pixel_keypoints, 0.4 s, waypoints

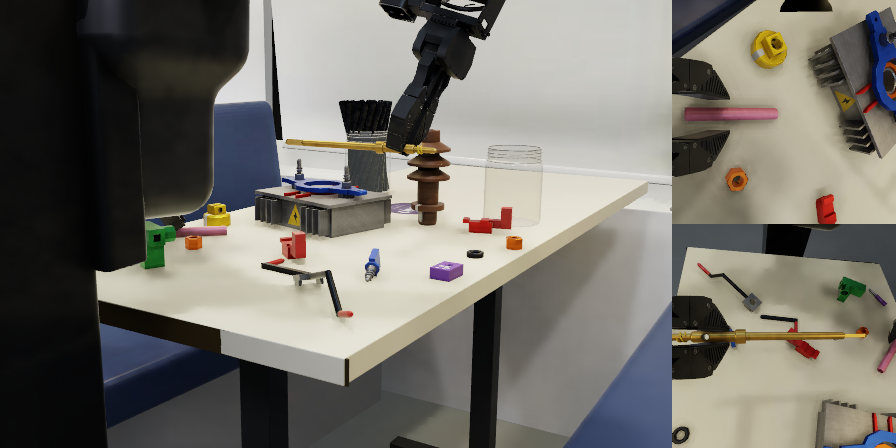R 91 -114 1119, -43 90 -2, 49 26 83, 13. L -268 -4 1322, 50 82 28, 19 21 -96, 36. Camera 297, 0 -98 -21

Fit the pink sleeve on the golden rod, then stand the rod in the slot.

R600267500561377505567384495 L303415503342507515342503491
